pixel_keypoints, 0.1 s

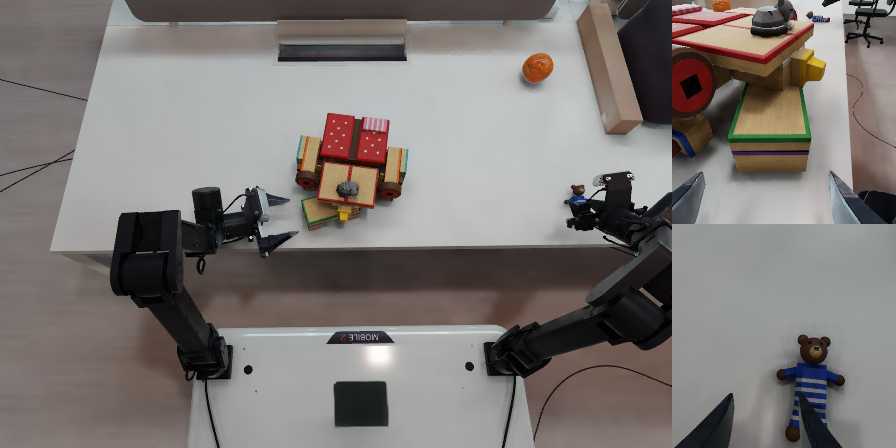R 564 -45 923, -12 -40 91, 99 -14 7, 44. L -110 -16 935, 93 -16 34, 28 89 -35, 82. Camera 907, 1 -36 -93

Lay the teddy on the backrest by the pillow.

R790508501740477503764474500 L401502500458521499448459501
